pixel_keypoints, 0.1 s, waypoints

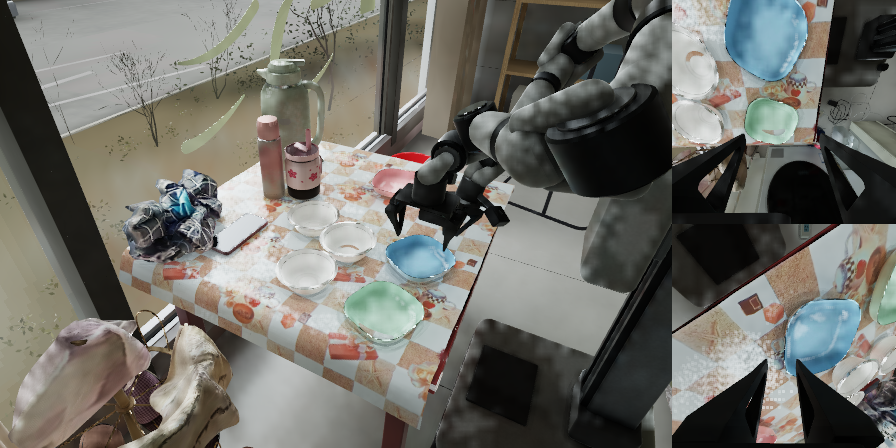R 274 18 1016, -28 87 41, -81 2 -59, 34. L 164 26 816, 0 81 59, 86 30 -41, 89. Camera 673, 0 -81 -58

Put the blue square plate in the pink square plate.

R628463515616529515599530512 L594438502612532504561507501
